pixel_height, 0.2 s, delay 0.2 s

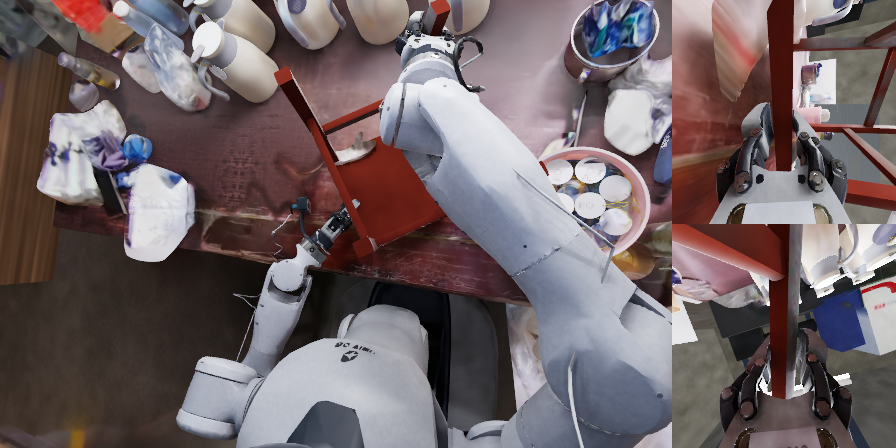R -60 578 346, -5 60 80, -94 -30 17, 30. L -281 876 106, 61 27 74, 31 -95 10, 25. Camera 954, -36 93 6, 93 36 0

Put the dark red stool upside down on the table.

R432027376500501496470 L361208076499502494475
